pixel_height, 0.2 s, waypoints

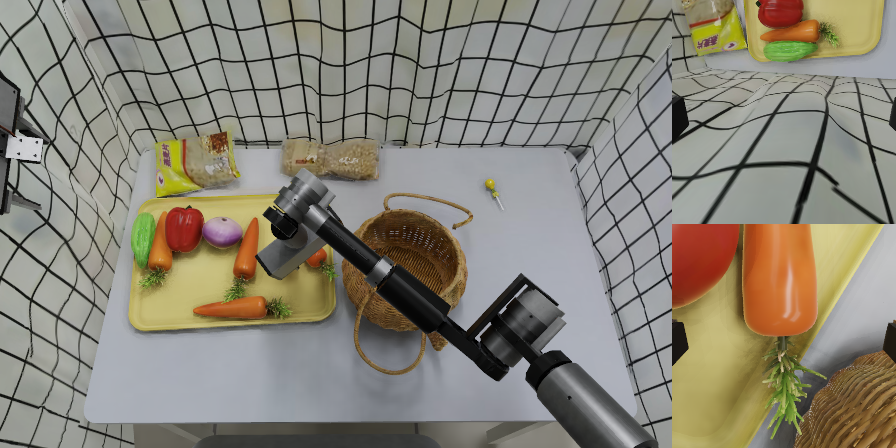R -45 903 445, 12 95 30, 78 -28 56, 82. L -390 536 380, 2 95 30, 0 30 -95, 82. Camera 981, 0 87 49, 100 0 0

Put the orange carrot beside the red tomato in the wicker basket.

R313252077500500500497 L035172445
